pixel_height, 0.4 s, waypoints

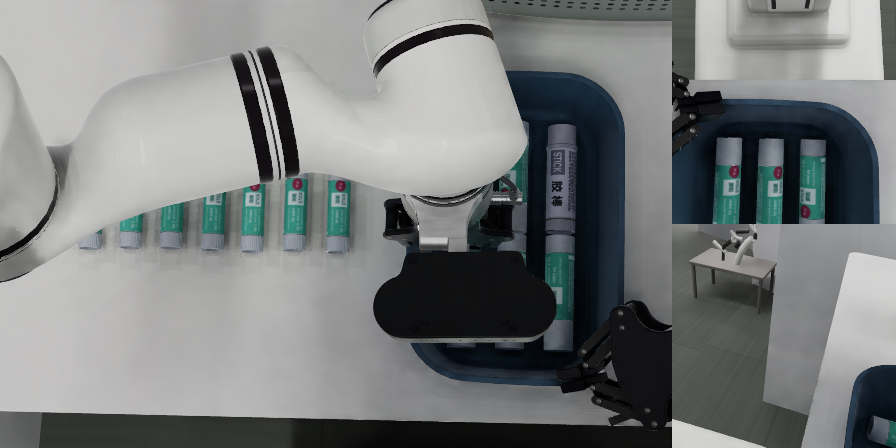R 80 840 33, -81 57 -14, -27 -14 95, 3. L -9 809 134, 0 100 -6, -100 1 3, 29. Camera 903, -11 98 18, 99 12 0

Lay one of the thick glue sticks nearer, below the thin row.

R574377064500500500497 L513280052503502500501
